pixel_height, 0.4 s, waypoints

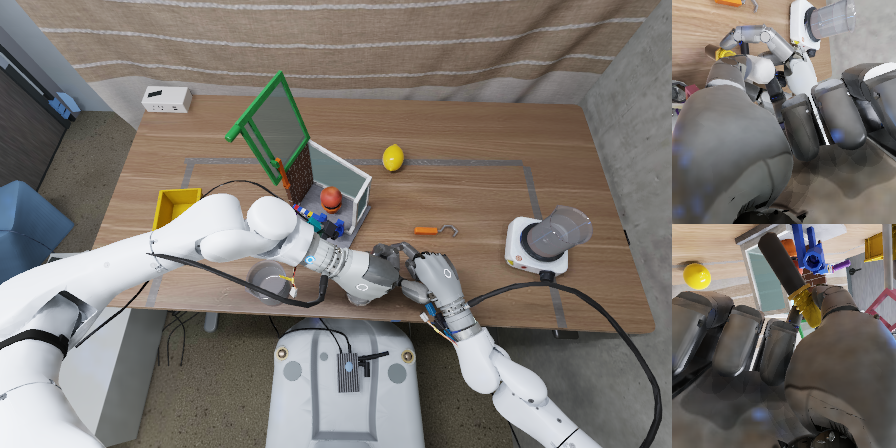R 104 729 249, -71 55 44, -27 37 -89, 16, tips -51 -150 234, -50 -175 235, -26 -143 137, -5 -145 133, 14 -152 126. L 88 659 226, 49 56 67, 82 -3 -57, 18, tips -57 155 215, -58 184 217, -29 154 120, -8 155 117, 11 162 110. Camera 863, -2 91 42, 100 2 0

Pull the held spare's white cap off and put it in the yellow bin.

R387260135500500500492t500500500i500499500l500500500 L372257204496492501494m500500500
